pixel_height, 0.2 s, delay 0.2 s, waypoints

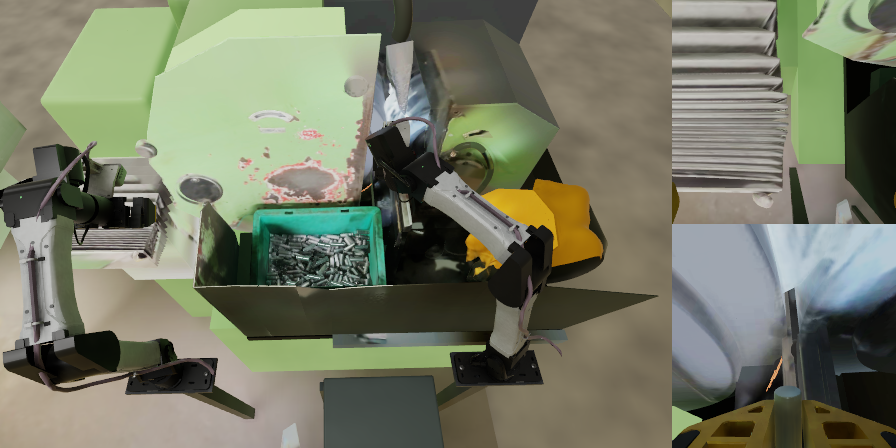R 133 697 632, 7 58 81, 100 -5 -4, 10. L -466 670 450, -1 88 48, 100 -1 3, 94. Camera 973, -1 84 54, 100 1 0

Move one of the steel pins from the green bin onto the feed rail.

R397162271495501495490 L125215304
